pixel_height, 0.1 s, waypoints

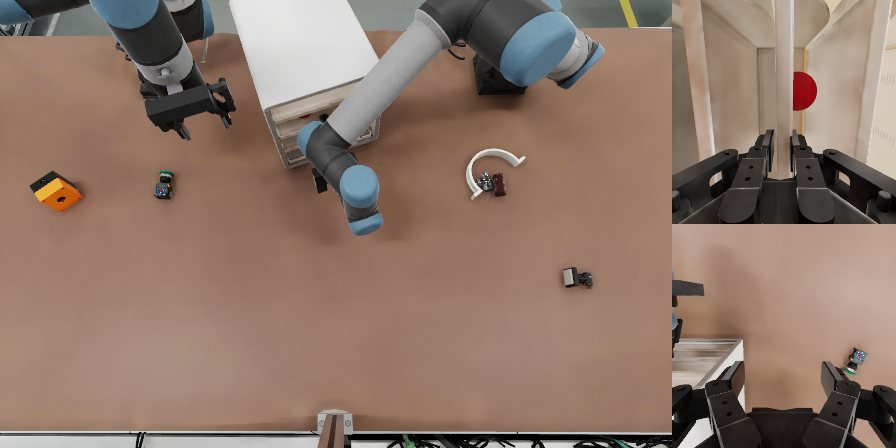R -256 575 403, 0 100 1, -94 0 -34, 68. L -41 777 552, -34 -2 94, -3 -100 -3, 14. Camera 938, -2 94 34, 100 2 0

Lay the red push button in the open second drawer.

R206127363500500500499 L325123163499501501521
